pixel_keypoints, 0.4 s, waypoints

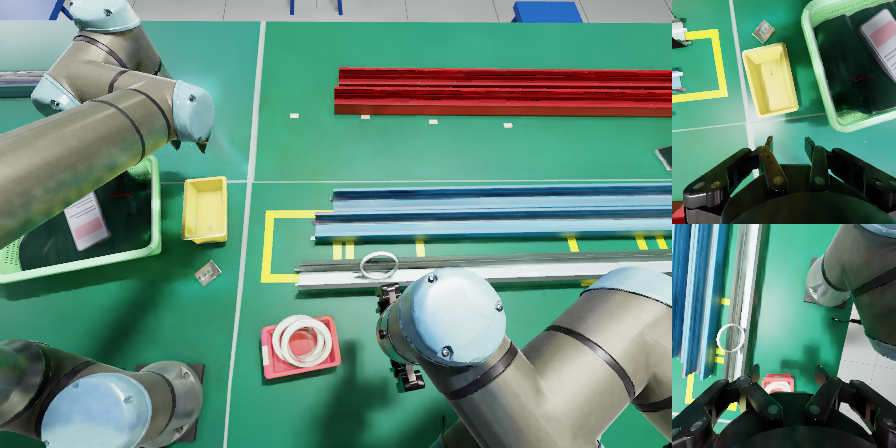R 87 189 547, -2 38 92, 18 91 -37, 88. L -328 -178 745, -2 38 93, -99 -10 2, 54. Camera 755, 2 -38 -93

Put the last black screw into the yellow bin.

R568662500545624498561720502 L320291586324340579363357568
